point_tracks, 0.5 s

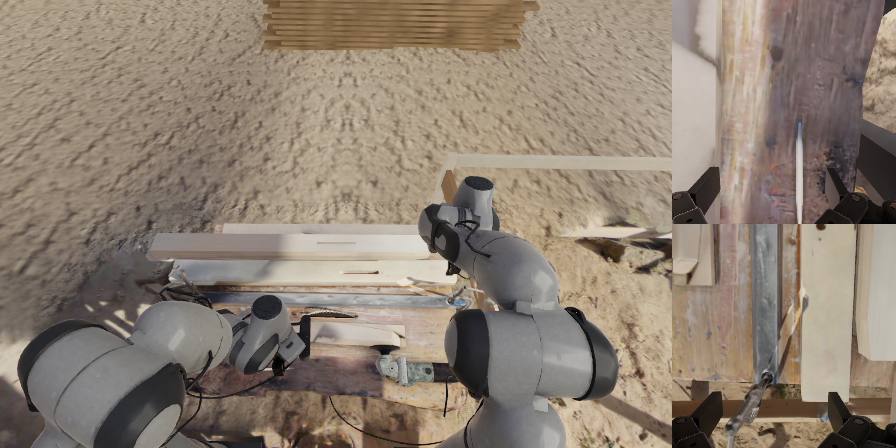R 352 123 1109, 0 64 77, 1 -77 64, 88. L -166 411 1080, 0 63 77, 2 77 -63, 88. Camera 1150, 1 -63 -78
0: (455.7, 239.9, 1.016)
1: (449.0, 277.1, 1.074)
2: (442.4, 248.6, 1.143)
10: (278.0, 341.2, 0.987)
11: (281.5, 373.7, 1.046)
12: (284.2, 338.5, 1.114)

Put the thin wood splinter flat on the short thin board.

0: (455.7, 239.9, 1.016)
1: (449.0, 277.1, 1.075)
2: (442.4, 248.6, 1.143)
10: (269.6, 346.9, 0.978)
11: (273.5, 379.0, 1.037)
12: (276.4, 343.3, 1.105)
